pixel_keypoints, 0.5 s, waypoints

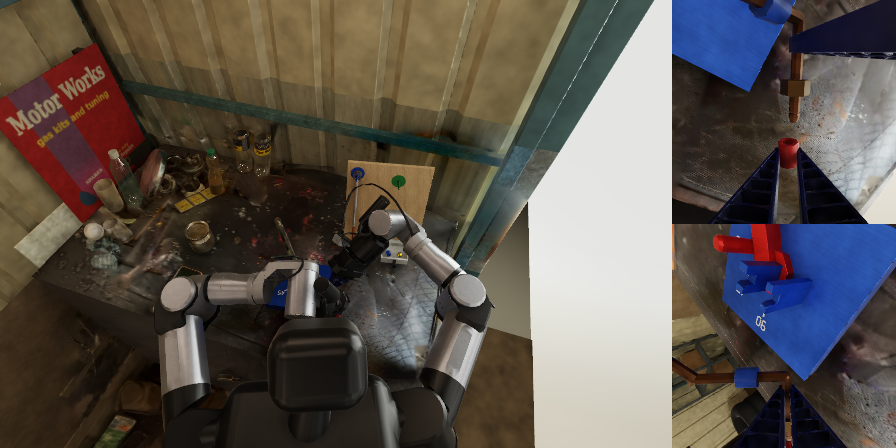R -20 190 1057, -61 64 47, 72 21 66, 7. L 0 257 1008, 24 38 89, 88 -48 -4, 17. Camera 1040, 0 -63 -78

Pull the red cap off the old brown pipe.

R519559500491594503496595497 L496638506500648509494655502
